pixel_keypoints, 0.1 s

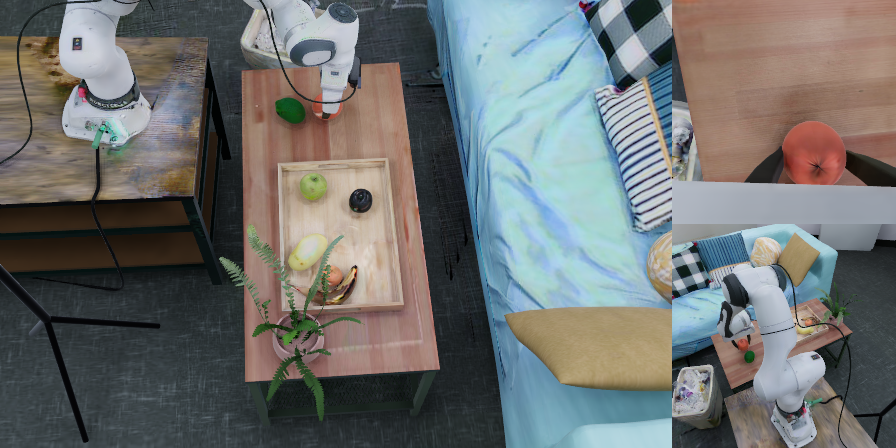R -22 -319 2018, -11 51 85, -4 86 -52, 69. Camera 1685, 0 -46 -89

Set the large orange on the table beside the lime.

R497280500492313495491336504
